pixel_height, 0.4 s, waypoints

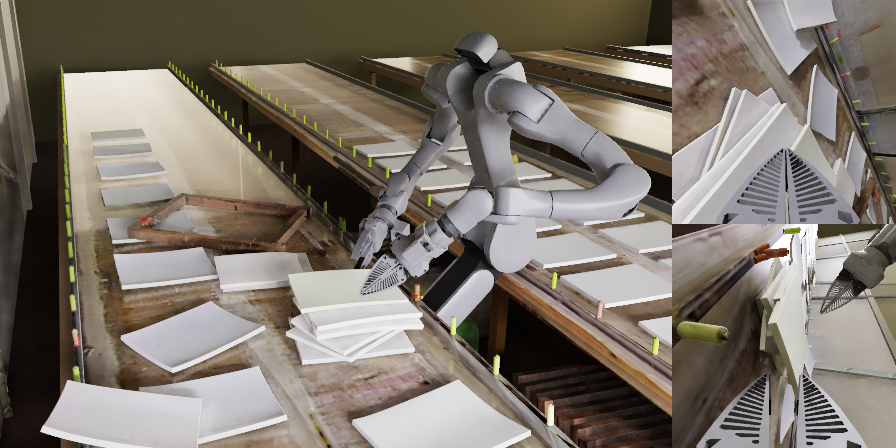R 56 786 1838, -37 24 -90, -10 -97 -22, 37. L 68 731 1544, -74 67 7, -62 -72 32, 0. Camera 875, 0 34 94, 100 0 0

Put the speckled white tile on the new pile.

R357268080500501500501 L365291144500500500500
